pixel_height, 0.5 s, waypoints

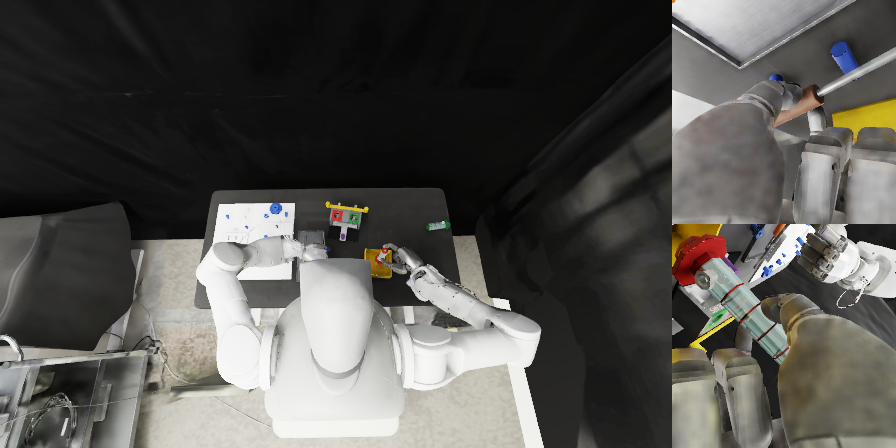R 190 1120 308, -80 56 20, -26 -3 -97, 21, tips -39 -81 196, -38 -109 196, -19 -77 100, 0 -79 94, 19 -84 81. L -48 1209 285, 31 95 -6, 94 -30 16, 15, tips -39 87 192, -39 109 194, -17 76 101, 2 78 95, 22 81 85. Camera 1268, -1 93 37, 100 1 0

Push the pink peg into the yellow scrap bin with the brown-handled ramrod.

R383255148500500500479t500500500i500500500 L317266038506511514485t500500500i500500500
